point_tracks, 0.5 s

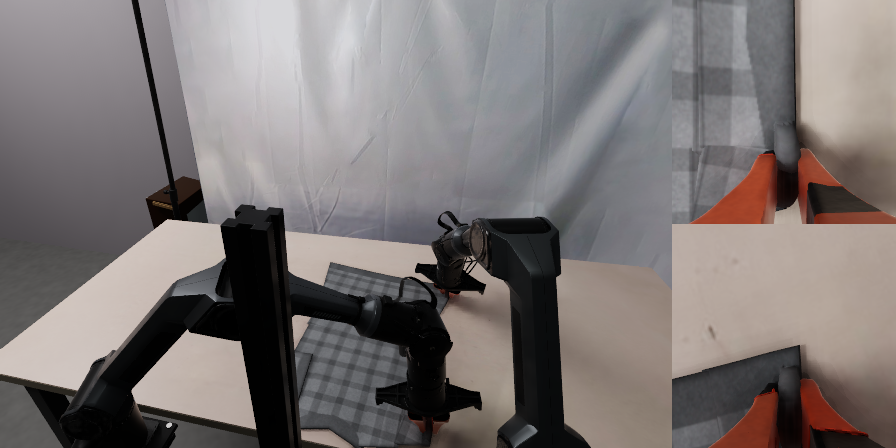R 288 169 932, 22 56 80, 87 26 -43, 12. L 158 340 625, 17 85 50, 97 -6 -22, 12. Camera 620, 0 -87 -49
0: (449.9, 268.1, 0.837)
1: (442.6, 288.0, 0.939)
2: (454.9, 292.2, 0.925)
10: (425.6, 378.0, 0.565)
11: (438.4, 423.5, 0.621)
12: (418.9, 422.2, 0.628)

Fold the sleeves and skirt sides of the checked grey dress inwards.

0: (441.1, 261.9, 0.828)
1: (447.0, 281.8, 0.923)
2: (455.1, 283.0, 0.912)
10: (423.3, 363.1, 0.559)
11: (435.2, 414.0, 0.610)
12: (422.9, 413.4, 0.615)
